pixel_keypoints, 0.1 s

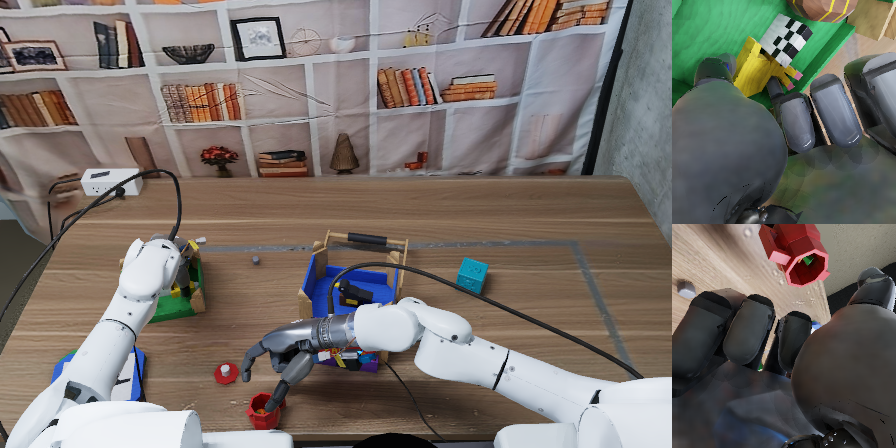R -123 286 965, -34 91 24, 56 39 -73, 69, tips -70 -124 233, -68 -207 232, -28 -136 138, -7 -141 132, 7 -152 120. L -341 137 1240, -27 77 58, -34 -64 69, 37, tips -67 144 221, -66 190 221, -32 148 126, -15 158 120, 5 162 111. Camera 963, -1 -73 -68

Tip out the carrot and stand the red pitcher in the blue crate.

R451663505417729507442779503t500500500i500500500m500500500 L352532500344577502348609498t500500500i500500500m500500500r500500500
